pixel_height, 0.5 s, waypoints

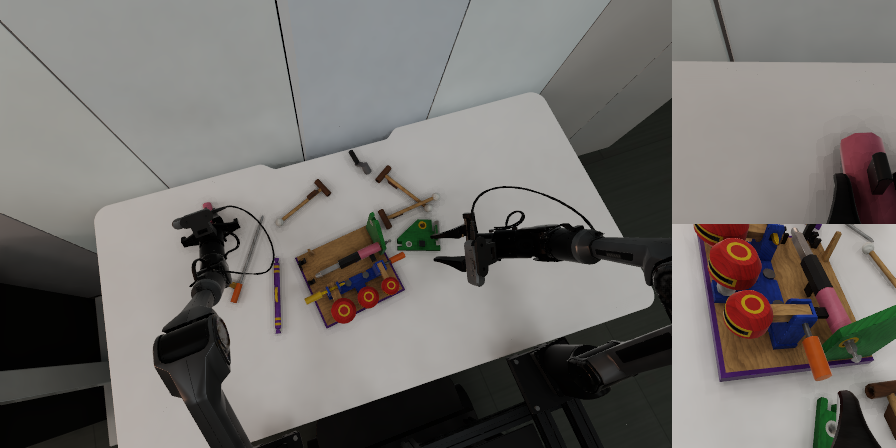R 226 768 193, -81 57 13, -14 -41 90, 44. L -330 901 313, -29 50 81, 94 -2 35, 21. Camera 916, 0 95 31, 100 0 0

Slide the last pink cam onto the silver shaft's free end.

R439248147 L209213047493507506479
